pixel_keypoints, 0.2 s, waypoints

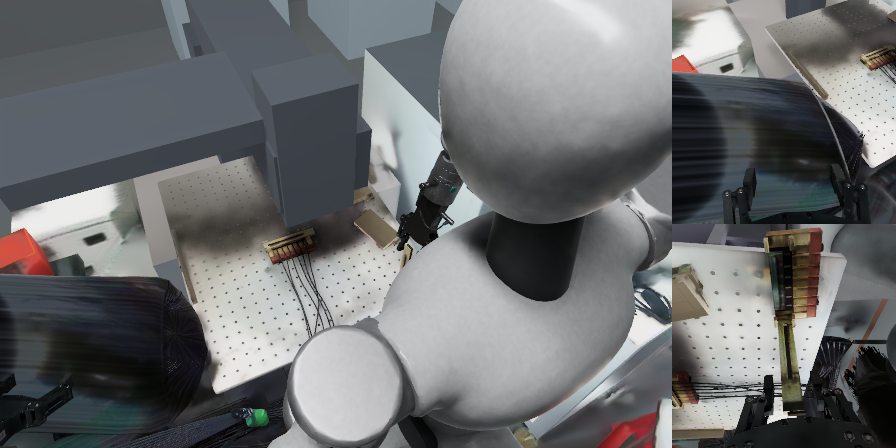R 143 52 873, -26 74 62, 54 64 -54, 35. L -395 211 592, 0 -27 96, 100 0 0, 70. Camera 816, 0 -65 -76

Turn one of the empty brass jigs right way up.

R596470499562526500582557497
